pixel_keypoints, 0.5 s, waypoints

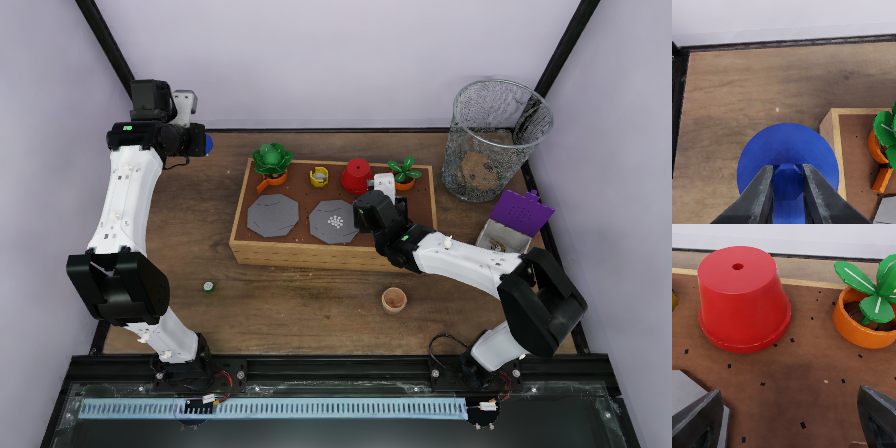R 99 -53 945, -3 -48 88, 100 -8 -1, 70. L -316 -189 882, 5 -21 98, 100 5 -4, 15. Camera 938, 0 -53 -85

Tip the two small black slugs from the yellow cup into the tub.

R510483510487449507527448508 L336373500364375500355374499
